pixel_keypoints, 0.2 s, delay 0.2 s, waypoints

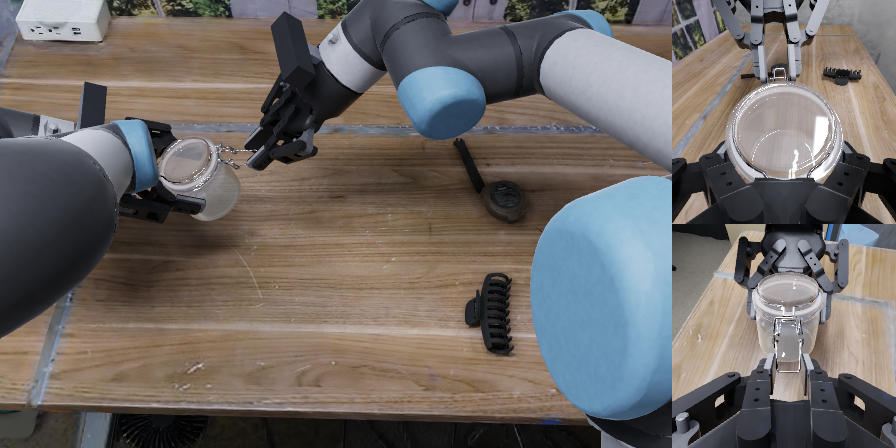R -94 -94 916, -66 54 52, -20 -79 58, 23. L -177 -58 936, 89 16 43, 12 82 -56, 76. Camera 869, 0 -58 -81

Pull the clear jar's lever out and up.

R420249428418378474415351466 L263373468354460492354386483
